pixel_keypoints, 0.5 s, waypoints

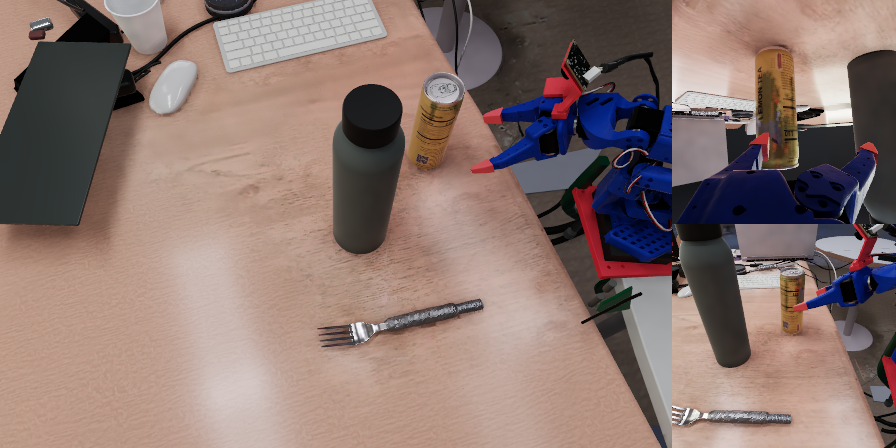R 189 -118 603, -80 -13 58, -45 78 -44, 71. Camera 605, 0 -45 -89

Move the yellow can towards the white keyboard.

R759345514671304518642371528
